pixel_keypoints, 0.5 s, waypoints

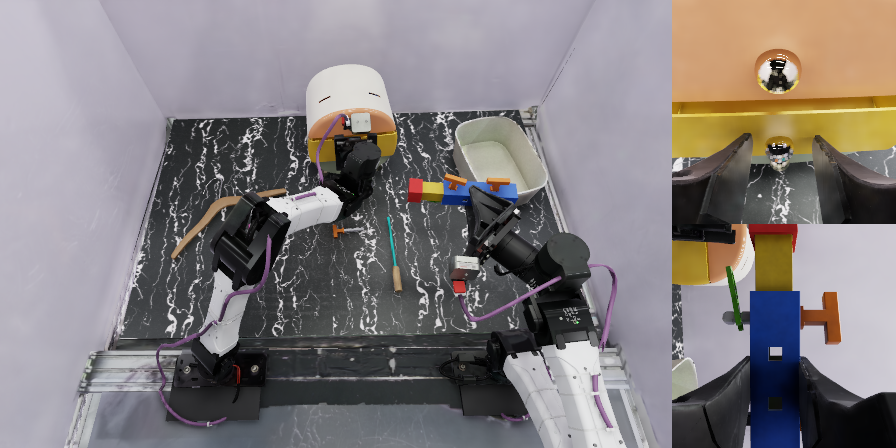R 242 -44 739, -70 -61 38, -3 -50 -86, 32. L 46 -191 1031, -4 -75 66, 100 -7 -2, 46. Camera 951, -3 -50 -86

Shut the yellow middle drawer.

R691526500632469482635460520 L521432516532386518504386517
